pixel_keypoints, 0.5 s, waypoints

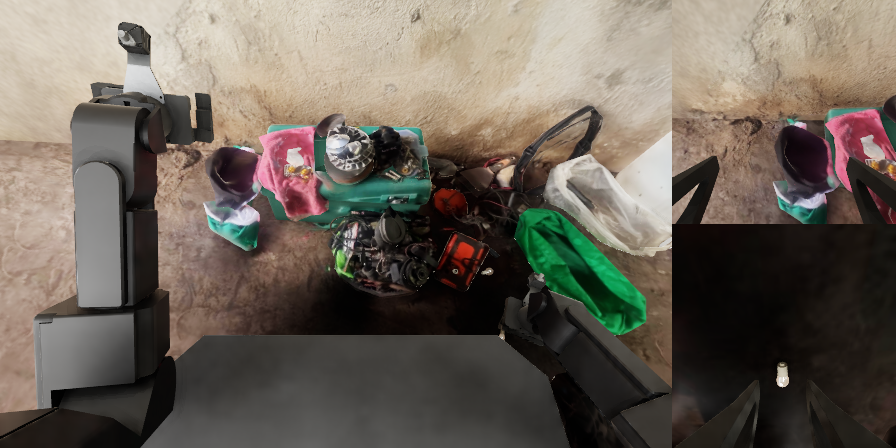R 403 241 690, 0 50 87, 92 35 -20, 36. L -261 -187 476, -12 -50 85, 99 4 17, 99. Base. Camera 760, 0 -50 -87

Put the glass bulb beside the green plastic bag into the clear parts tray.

R702647491661656492683670493 L305350500377332500297320500 B500500500
